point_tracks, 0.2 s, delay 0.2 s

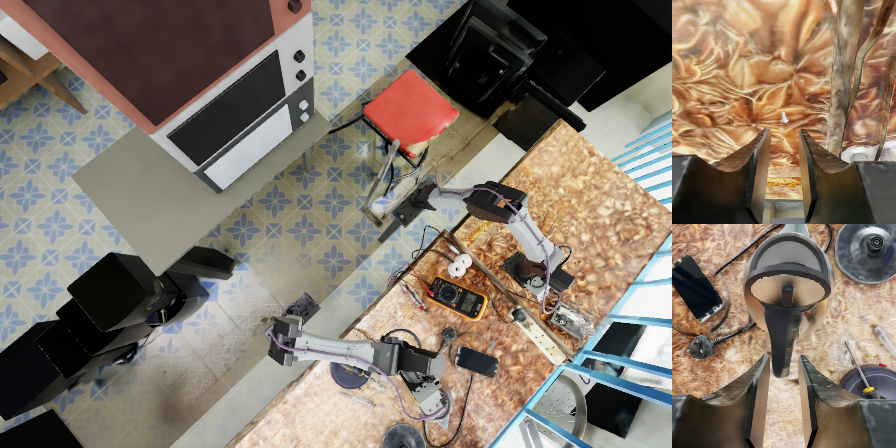R 240 442 960, 49 74 46, -82 57 -5, 23. L 599 147 1207, 9 30 95, -79 60 -12, 23. Camera 1271, 0 -18 -98
0: (404.4, 356.7, 0.905)
1: (427.3, 376.0, 0.961)
2: (414.9, 385.1, 0.959)
10: (519.3, 258.7, 1.093)
11: (500.4, 269.2, 1.205)
12: (509.3, 261.7, 1.210)

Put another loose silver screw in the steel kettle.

0: (404.4, 356.7, 0.905)
1: (427.4, 376.0, 0.961)
2: (414.9, 385.1, 0.959)
10: (517.9, 258.9, 1.103)
11: (499.0, 269.3, 1.214)
12: (507.9, 261.8, 1.219)
